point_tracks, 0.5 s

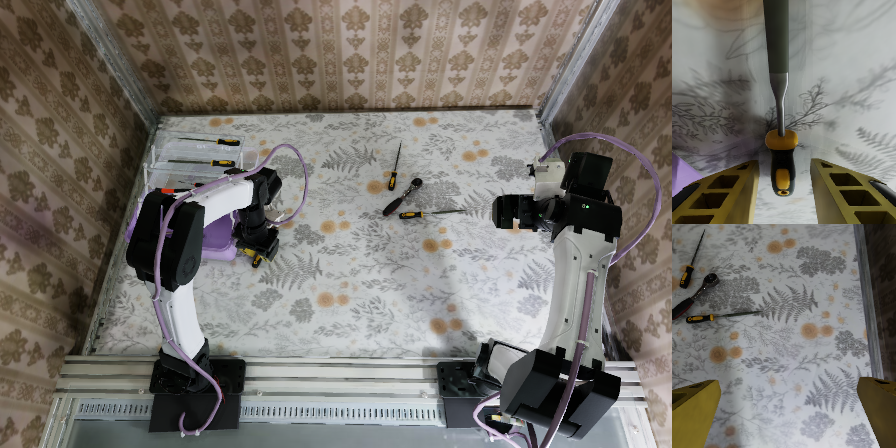R 375 -25 827, 6 -9 99, 100 -1 -6, 93. L -188 76 1041, -2 64 77, 93 30 -22, 32. Camera 954, -5 -49 -87
0: (556.5, 215.6, 0.708)
1: (498.5, 211.4, 0.830)
2: (557.8, 210.8, 0.824)
10: (253.4, 223.6, 0.949)
11: (268.9, 258.3, 1.035)
12: (250.2, 251.7, 1.047)

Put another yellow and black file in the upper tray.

0: (556.3, 215.6, 0.708)
1: (498.4, 211.4, 0.831)
2: (557.7, 210.7, 0.824)
10: (254.4, 224.2, 0.958)
11: (264.8, 255.5, 1.050)
12: (257.6, 253.1, 1.054)
